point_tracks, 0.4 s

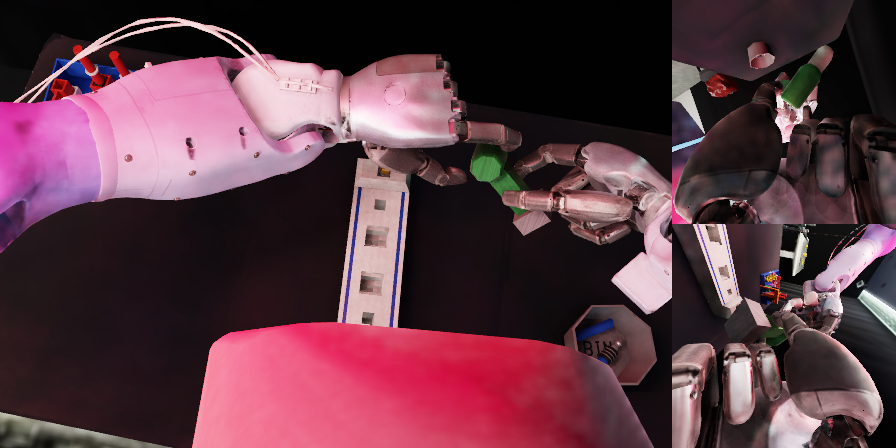R 194 -37 610, -88 12 47, -35 50 -79, 22, tips -50 -73 198, -47 -104 198, -28 -75 101, -8 -76 93, 11 -84 84. L 152 -72 593, 73 23 64, 66 -47 -58, 48, tips -53 66 197, -50 124 197, -28 79 96, -7 80 91, 13 87 82. Camera 790, 0 -34 -94
0: (636.4, 171.6, 0.554)
1: (514.8, 181.4, 0.627)
2: (511.0, 198.8, 0.594)
3: (-0.050, -0.073, 0.198)
4: (-0.047, -0.104, 0.198)
5: (-0.028, -0.075, 0.101)
6: (-0.008, -0.076, 0.093)
7: (0.011, -0.084, 0.084)
10: (405.9, 116.1, 0.516)
11: (505.8, 138.1, 0.573)
12: (454.0, 172.8, 0.613)
13: (-0.053, 0.066, 0.197)
14: (-0.050, 0.124, 0.197)
15: (-0.028, 0.079, 0.096)
16: (-0.007, 0.080, 0.091)
17: (0.013, 0.087, 0.082)

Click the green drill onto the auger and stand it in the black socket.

0: (636.4, 171.9, 0.554)
1: (513.9, 185.9, 0.618)
2: (512.0, 194.3, 0.602)
10: (411.4, 118.8, 0.520)
11: (511.1, 139.6, 0.577)
12: (457.2, 175.4, 0.618)
